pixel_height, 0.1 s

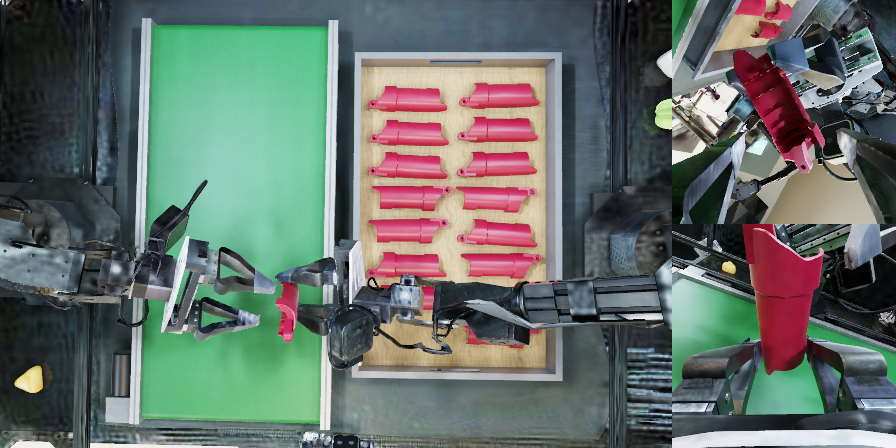R -87 731 -71, -96 26 5, -5 -35 93, 37. L -114 676 -79, 91 37 -16, 39 -68 62, 64. Camera 885, -3 100 3, 100 3 0

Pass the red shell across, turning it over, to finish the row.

R295320146486489483463 L259310201512511512501
